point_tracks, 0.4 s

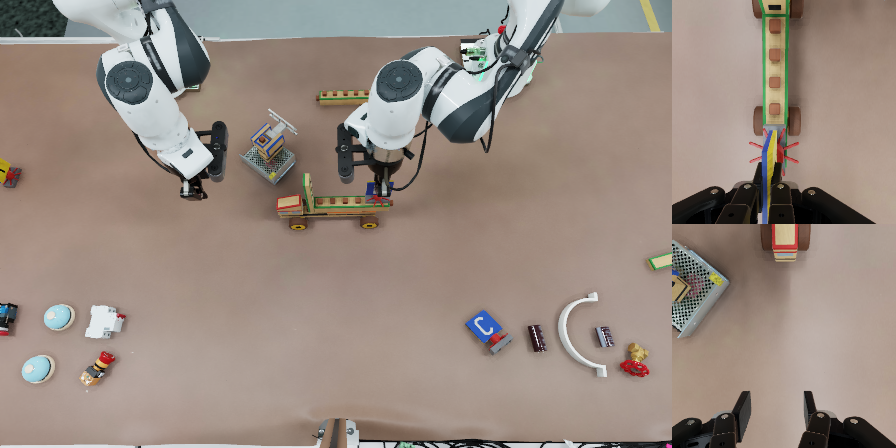R -310 -89 932, 1 36 93, 3 93 -36, 48. L 101 -91 930, 2 35 94, -2 -94 35, 8. Camera 1038, -2 -35 -94
0: (184.1, 159.6, 0.820)
1: (204.0, 172.8, 0.944)
2: (201.6, 199.0, 0.920)
10: (384.4, 159.0, 0.818)
11: (379.2, 179.3, 0.935)
12: (379.9, 190.4, 0.925)

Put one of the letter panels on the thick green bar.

0: (184.1, 159.6, 0.820)
1: (204.0, 172.9, 0.944)
2: (201.6, 198.8, 0.920)
10: (384.0, 160.3, 0.822)
11: (378.9, 181.9, 0.938)
12: (379.4, 189.8, 0.931)
